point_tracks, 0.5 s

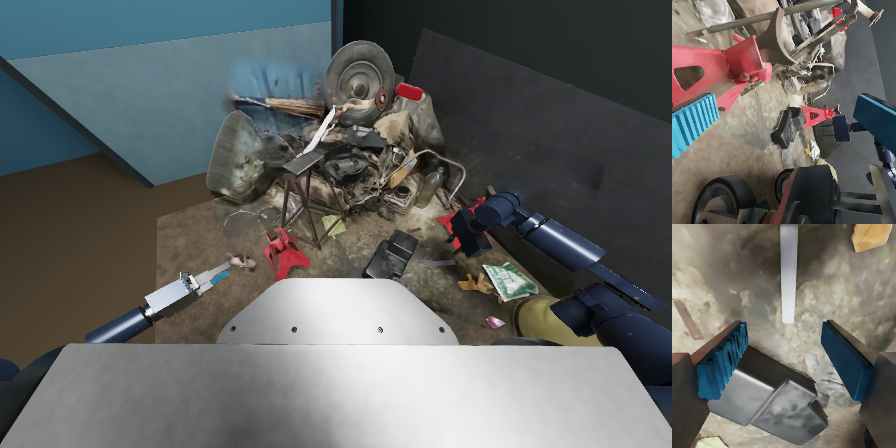R 480 98 782, 0 54 84, 7 84 -54, 51. L -336 142 564, 63 -42 65, 48 -44 -75, 91. Base. Camera 883, 0 -54 -84
0: (468.6, 233.2, 0.681)
1: (448.0, 239.9, 0.801)
2: (454.7, 255.4, 0.763)
10: (176.4, 298.5, 0.486)
11: (224.5, 266.3, 0.522)
12: (223.3, 275.8, 0.606)
base: (0.000, 0.000, 0.000)

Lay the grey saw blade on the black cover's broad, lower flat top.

0: (470.0, 244.1, 0.745)
1: (451.1, 249.0, 0.865)
2: (457.4, 263.6, 0.827)
10: (176.5, 298.5, 0.486)
11: (224.5, 266.3, 0.522)
12: (223.3, 275.8, 0.606)
